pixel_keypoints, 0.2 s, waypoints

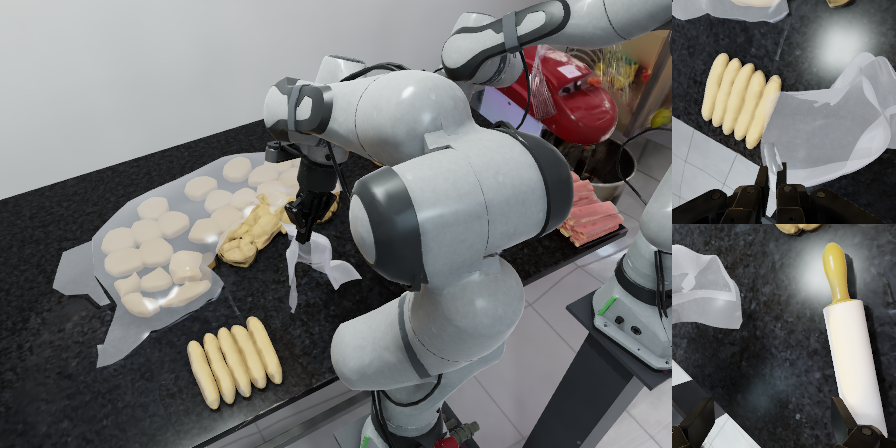R 204 -128 1306, -27 88 40, 46 -24 85, 88. L -64 22 1100, -23 85 48, 60 -26 76, 9. Camera 1057, 0 -70 -72

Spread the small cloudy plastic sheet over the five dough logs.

R605346500579424497595413502 L480435498469513494463518500
